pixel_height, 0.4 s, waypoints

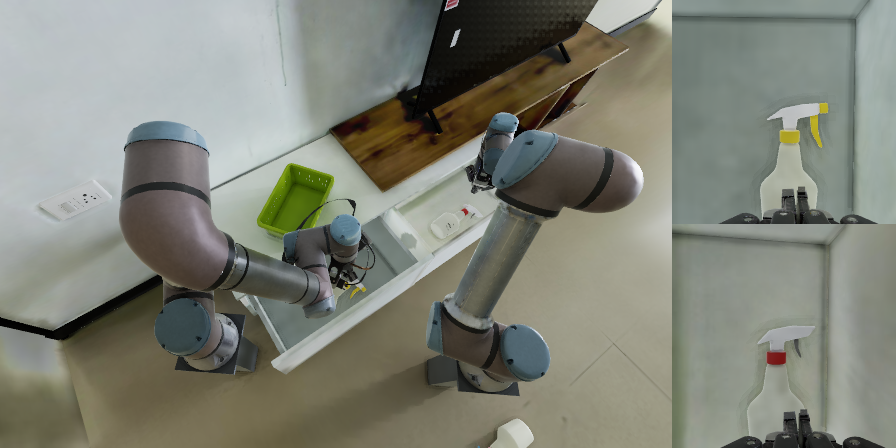R 546 1020 699, 7 99 -13, 56 -14 -82, 4. L 38 1016 369, 0 100 0, 56 0 -83, 3. Camera 1411, 2 88 47, 100 -2 0

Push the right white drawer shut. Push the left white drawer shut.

R500191475501500500496 L357284475500500500497
